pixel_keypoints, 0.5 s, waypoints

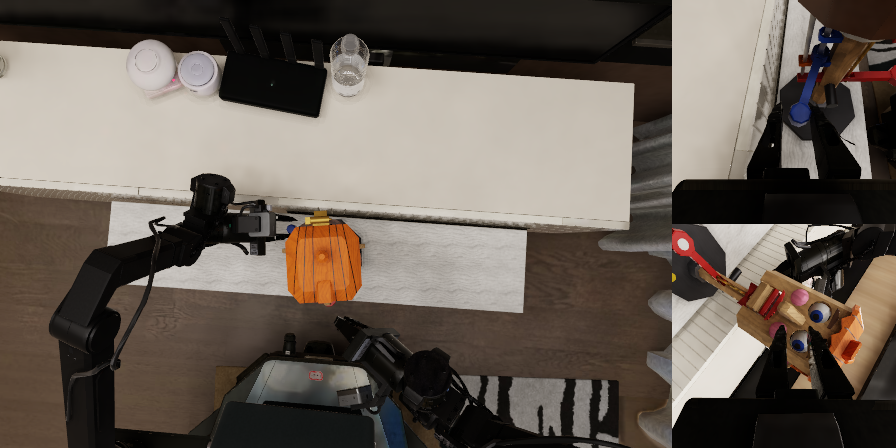R 14 158 670, -65 -50 57, -55 -19 -81, 18. L -89 8 841, 87 0 50, 2 100 -4, 27. Camera 870, -1 -5 -100

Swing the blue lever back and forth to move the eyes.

R564725500516646503501646497 L396518498454531497454501498
